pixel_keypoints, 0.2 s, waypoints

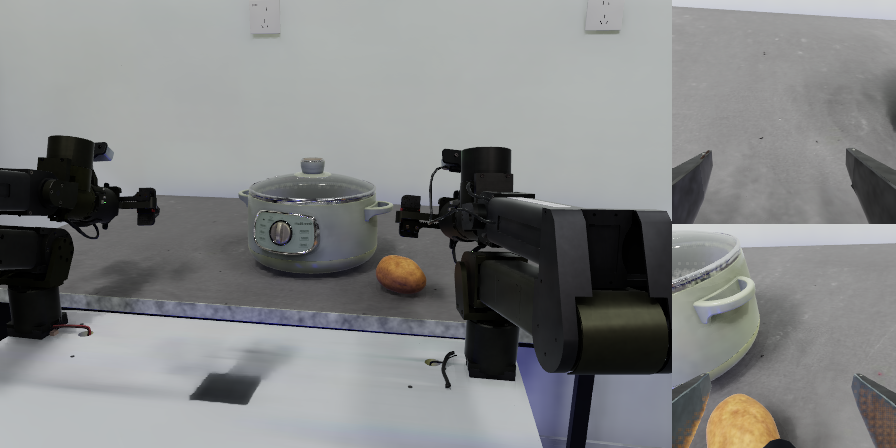R 156 -3 880, -19 2 98, 98 9 19, 80. L -355 -21 982, 22 8 97, 98 -2 -22, 80. Camera 343, 0 -97 -25

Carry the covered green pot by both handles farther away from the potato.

R625470514568474514619494509 L267443522335461512295470517
